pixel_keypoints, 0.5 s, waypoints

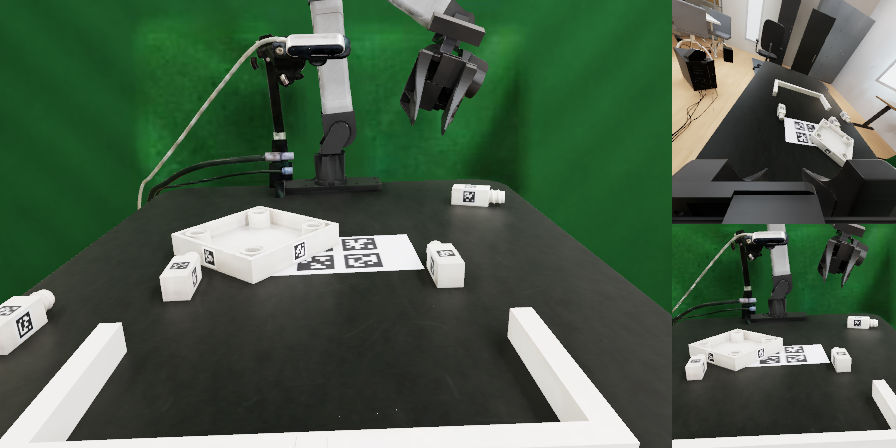R 155 -167 840, -12 61 -78, -95 -29 -8, 50. Camera 251, -3 -95 -31

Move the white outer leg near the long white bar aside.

R593310494592396542564365525
